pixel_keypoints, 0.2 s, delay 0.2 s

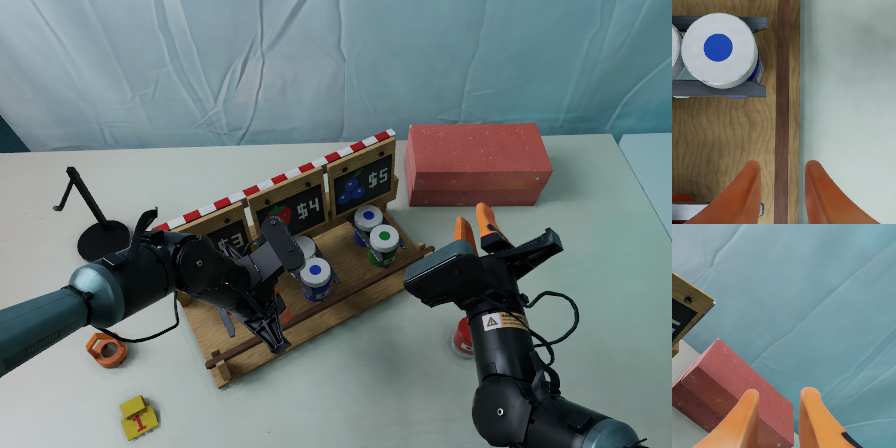R 162 -4 587, 0 -78 62, 70 -44 -56, 23. L -78 116 692, 38 36 85, 50 69 -52, 25. Camera 746, 0 -60 -80

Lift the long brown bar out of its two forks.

R657631500619508502655481498 L400595514454649512438608514
